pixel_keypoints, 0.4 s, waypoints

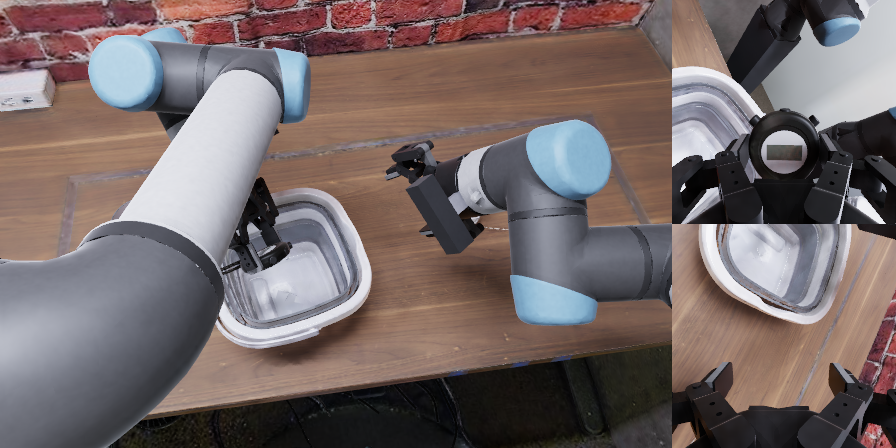R 102 -31 804, -43 11 90, -54 -82 -16, 85. L -94 38 760, 45 89 13, -33 30 -90, 59. Camera 875, 0 -55 -84

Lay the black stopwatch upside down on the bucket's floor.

R646391575641460566575422572 L415430492421569558453531523
